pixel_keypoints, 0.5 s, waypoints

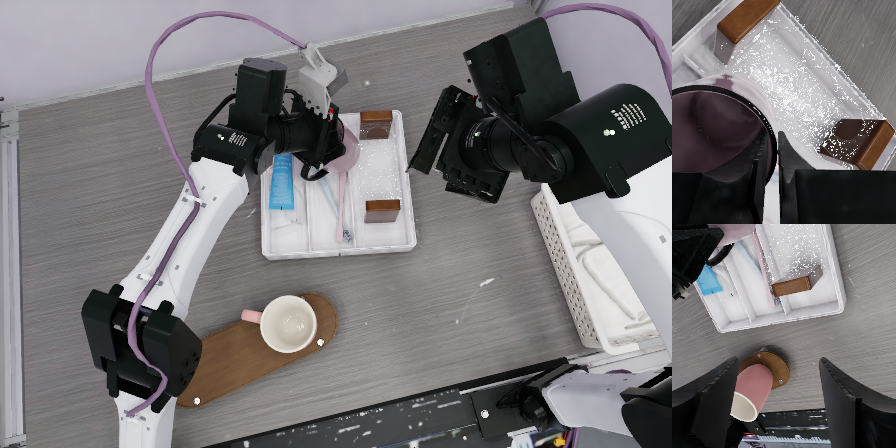R 127 -67 564, -22 -14 97, 90 35 26, 57. L 7 -132 730, 73 -23 65, 64 56 -53, 8. Camera 774, -2 -28 -96

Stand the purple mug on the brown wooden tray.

R689358503598358495646403503 L439383429503376441496367436
